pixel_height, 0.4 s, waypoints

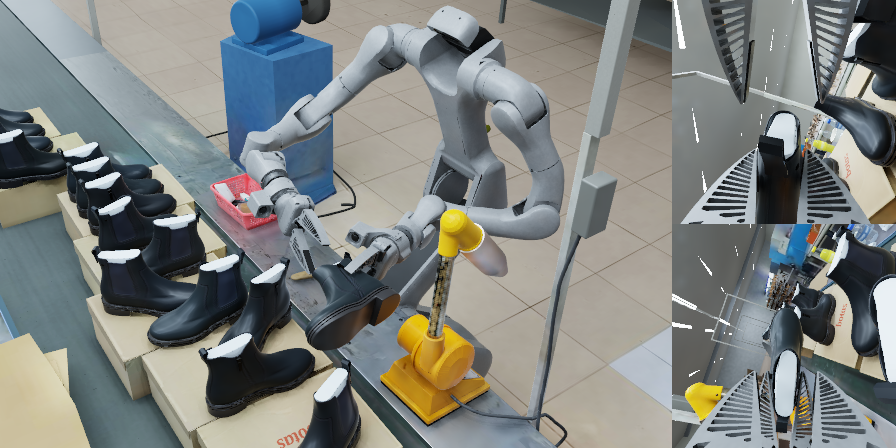R -41 980 1311, 40 16 -90, -35 94 1, 74. L 20 1002 1250, -52 -18 -83, -35 94 1, 58. Camera 1312, 0 56 83, 100 0 0

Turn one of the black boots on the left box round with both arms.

R317256334499500499501 L346281310500500500459
